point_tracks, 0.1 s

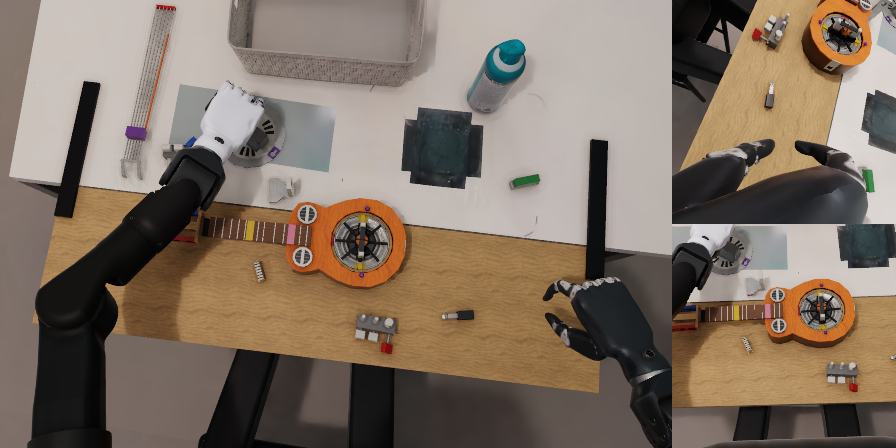R 308 122 859, -52 4 86, -18 -98 -6, 18, tips -16 97 167, -16 141 177, -33 104 137, -39 104 115, -53 104 115. L -157 -175 1030, 7 9 99, 62 -78 2, 35, tips 42 105 149, 42 166 146, 50 116 106, 63 116 91, 86 113 82. Camera 1038, 0 -20 -98
0: (624.6, 314.8, 0.756)
1: (549.6, 320.3, 0.860)
2: (545.5, 294.8, 0.858)
3: (-0.016, 0.097, 0.167)
4: (-0.016, 0.141, 0.177)
5: (-0.033, 0.104, 0.137)
6: (-0.039, 0.104, 0.115)
7: (-0.053, 0.104, 0.115)
10: (228.6, 103.7, 0.911)
11: (255.9, 111.3, 1.031)
12: (236.0, 136.0, 1.030)
13: (0.042, 0.105, 0.149)
14: (0.042, 0.166, 0.146)
15: (0.050, 0.116, 0.106)
16: (0.063, 0.116, 0.091)
17: (0.086, 0.113, 0.082)

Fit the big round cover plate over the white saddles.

0: (624.7, 314.9, 0.756)
1: (549.8, 321.3, 0.860)
2: (545.4, 293.6, 0.858)
3: (-0.016, 0.097, 0.166)
10: (231.1, 107.9, 0.923)
11: (258.7, 113.6, 1.043)
12: (237.6, 140.3, 1.042)
13: (0.042, 0.106, 0.148)
14: (0.042, 0.165, 0.146)
